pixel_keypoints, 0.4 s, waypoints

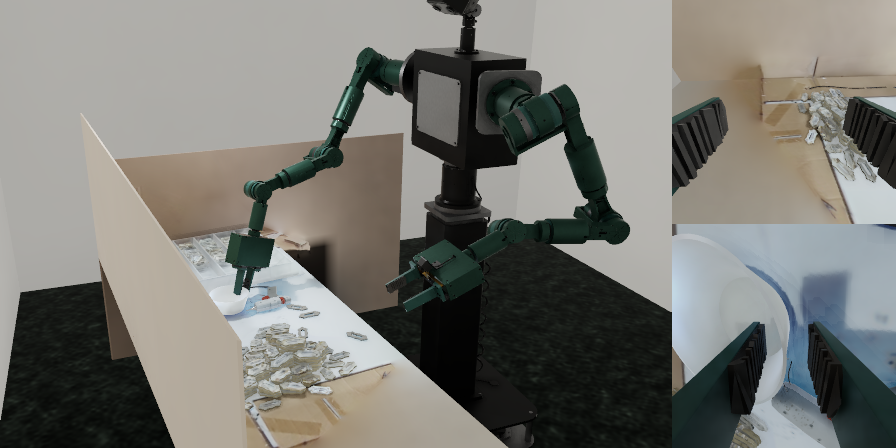R -278 195 2020, -22 98 4, 55 9 83, 28. L 141 154 1483, -87 46 -17, -35 -35 87, 80. Camera 916, 0 -94 -34

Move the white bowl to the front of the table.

R415539499402598501411598498 L611567500555591500575621500
